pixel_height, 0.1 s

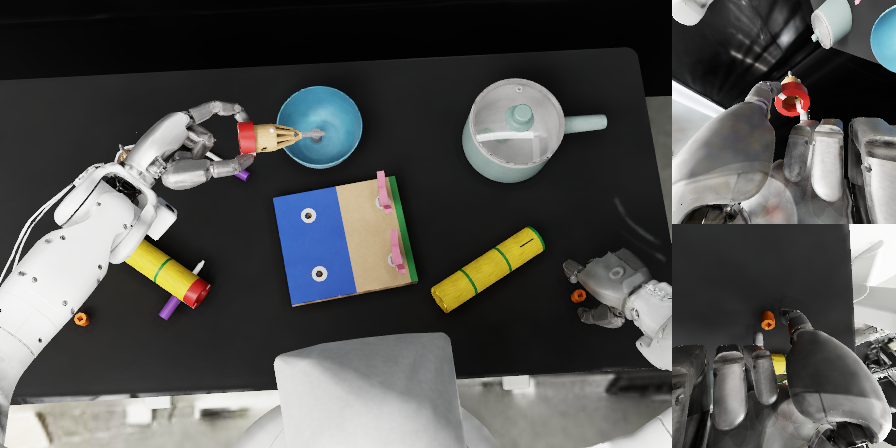R 407 1259 222, 1 100 1, 16 0 -99, 41, tips -58 -66 200, -55 -118 199, -30 -76 98, -10 -80 92, 9 -86 81. L -130 985 386, 95 31 7, -13 17 98, 45, tips -49 70 195, -50 126 196, -25 80 96, -5 82 91, 13 87 82. Camera 1283, 0 96 26, 100 0 0

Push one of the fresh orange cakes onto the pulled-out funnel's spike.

R580296015500501500501 L243143298500500500492t500500500m500500500
